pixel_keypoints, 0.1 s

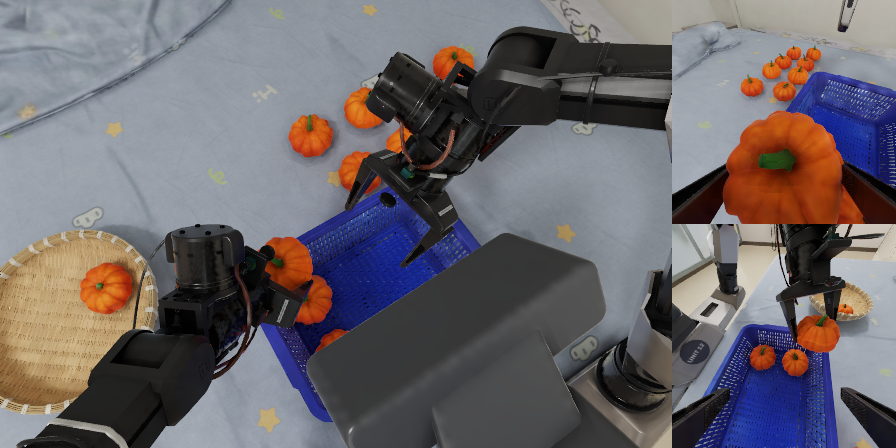R 55 8 545, -43 64 64, -66 -70 27, 94. L -75 65 596, 31 -21 93, 88 44 -20, 76. Camera 747, 0 -37 -93

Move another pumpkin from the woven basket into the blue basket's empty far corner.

R598403500577560499512461501 L423611498487585499455550489
